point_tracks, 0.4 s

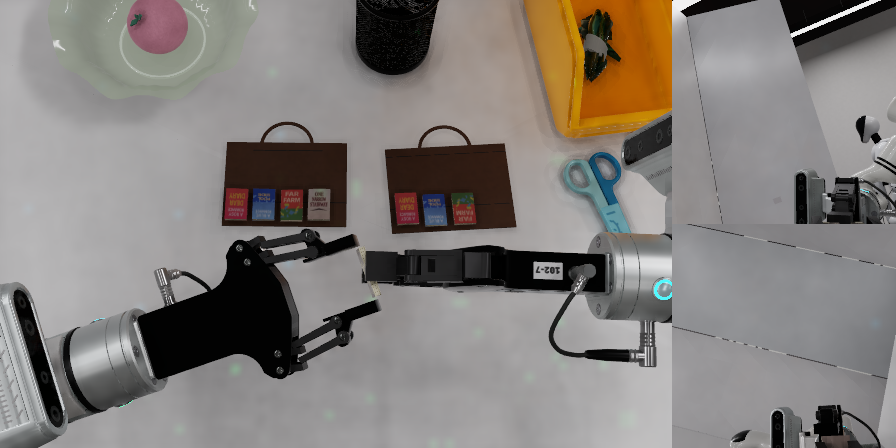R 29 28 554, -100 -3 -6, -6 12 99, 20. L 8 34 548, 93 -34 -15, 33 94 -10, 31. Camera 785, 0 -37 -93
0: (568.2, 273.4, 0.561)
1: (385.0, 265.8, 0.534)
2: (378.0, 270.4, 0.574)
10: (175.3, 339.9, 0.566)
11: (361.9, 317.4, 0.546)
12: (335.3, 240.6, 0.551)

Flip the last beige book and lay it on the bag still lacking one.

0: (568.3, 273.6, 0.561)
1: (384.7, 266.5, 0.537)
2: (378.7, 270.4, 0.572)
10: (175.6, 340.5, 0.566)
11: (361.0, 314.3, 0.546)
12: (336.7, 244.3, 0.551)
